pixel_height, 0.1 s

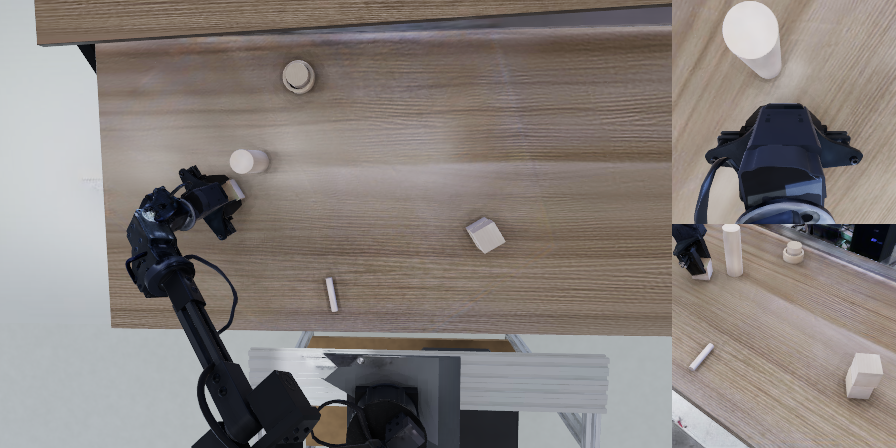R -216 745 -47, 29 94 18, 52 0 -85, 29. Camera 771, -9 99 -11, 100 9 0

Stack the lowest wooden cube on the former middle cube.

R213198070500500501471
